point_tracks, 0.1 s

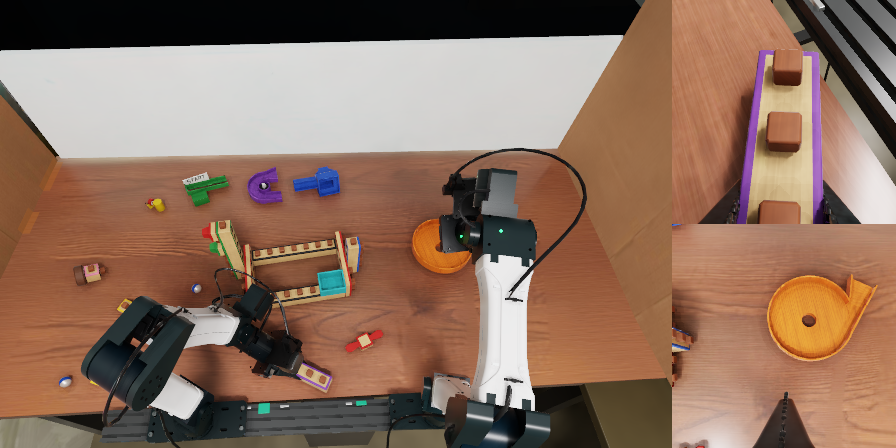R 234 10 799, 0 -4 100, 99 -13 0, 0. L -84 328 918, 72 60 35, -40 77 -50, 32. Camera 964, 0 -56 -83
0: (476.2, 232.5, 0.679)
1: (449.9, 229.5, 0.799)
2: (460.0, 228.2, 0.799)
10: (256.6, 343.2, 0.876)
11: (293.5, 380.7, 0.905)
12: (303.7, 358.9, 0.930)

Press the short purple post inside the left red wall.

0: (477.7, 231.2, 0.687)
1: (455.3, 230.3, 0.808)
2: (465.5, 229.1, 0.806)
10: (256.0, 345.1, 0.875)
11: (296.1, 376.4, 0.910)
12: (300.0, 368.0, 0.920)
